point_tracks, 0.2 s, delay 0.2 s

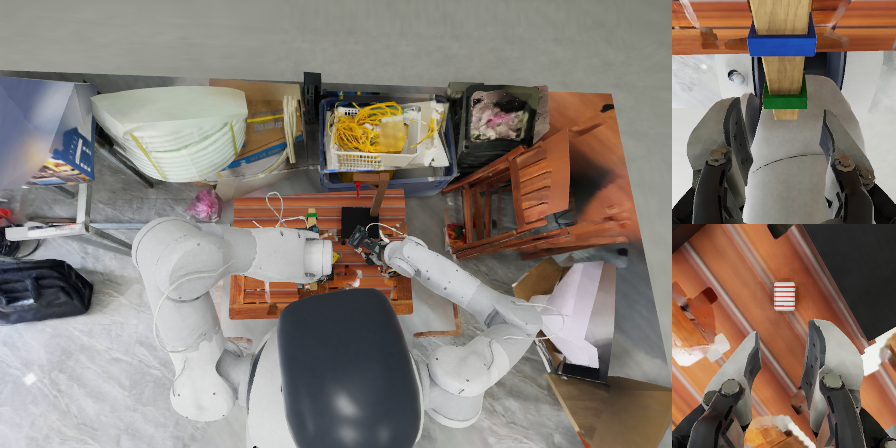R 105 93 1291, -43 -1 90, 56 -79 26, 28. L -66 152 1057, -3 32 95, 100 -2 3, 49. Camera 1325, 0 -30 -95
0: (385.7, 253.7, 1.183)
1: (362.8, 256.5, 1.285)
2: (370.2, 245.3, 1.297)
10: (311.1, 269.2, 0.944)
11: (324.9, 277.6, 1.059)
12: (300.5, 278.1, 1.056)

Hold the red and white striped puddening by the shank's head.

0: (384.6, 253.6, 1.189)
1: (362.1, 256.2, 1.291)
2: (369.7, 245.0, 1.304)
10: (311.0, 269.5, 0.944)
11: (324.9, 278.0, 1.059)
12: (300.1, 278.6, 1.056)
